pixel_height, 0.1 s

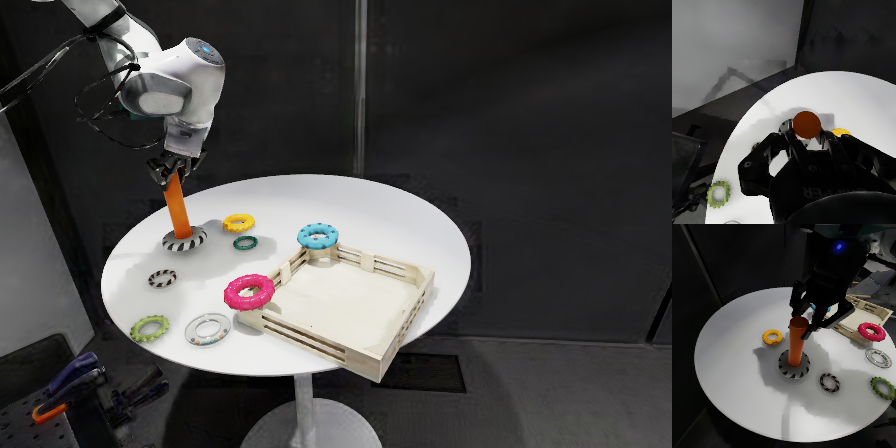R -381 342 840, -46 83 31, 55 -1 84, 39. Camera 528, 0 48 88, 100 1 0

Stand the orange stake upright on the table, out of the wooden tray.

R174184175500503503461
